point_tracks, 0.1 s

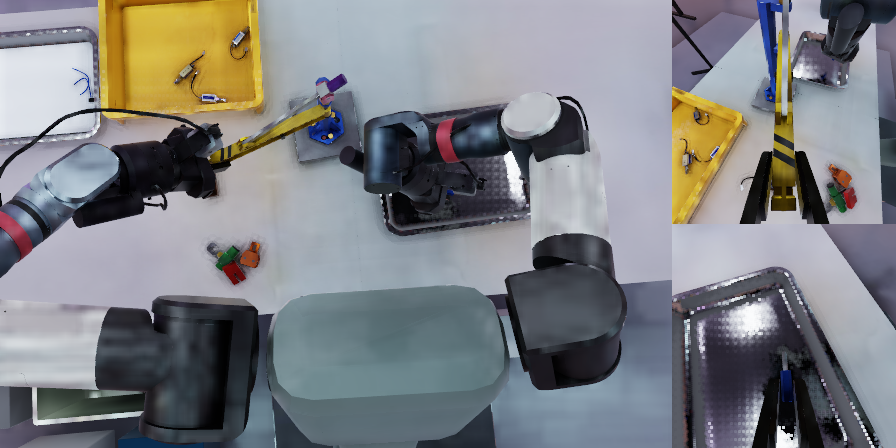R 228 -69 1088, 60 20 77, -21 97 -10, 12. L -207 -119 941, 64 -22 74, 43 90 -10, 20. Camera 1138, 0 -11 -99
0: (418.0, 174.9, 0.995)
1: (447.0, 183.5, 1.089)
2: (444.1, 198.3, 1.086)
10: (162.0, 167.1, 0.853)
11: (225.4, 167.6, 0.939)
12: (216.4, 148.0, 0.943)

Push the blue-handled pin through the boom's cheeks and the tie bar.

0: (401.3, 179.0, 0.952)
1: (420.9, 183.5, 1.060)
2: (421.8, 193.2, 1.057)
10: (162.0, 167.0, 0.852)
11: (223.2, 162.6, 0.940)
12: (218.7, 152.7, 0.942)
